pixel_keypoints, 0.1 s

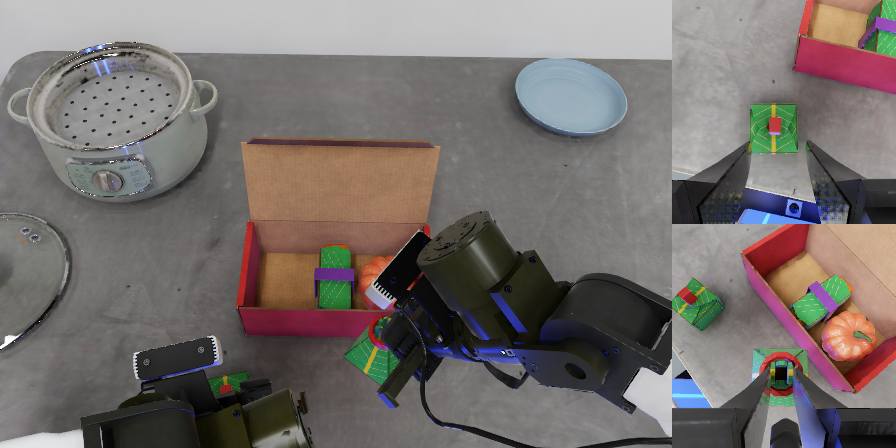R 58 105 551, -45 18 87, 63 -63 45, 15. L -116 184 558, -11 2 99, 97 -20 11, 37. Camera 689, 1 -57 -82

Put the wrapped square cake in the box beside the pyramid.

R610608528527638521537616510 L377832569410759555362775553
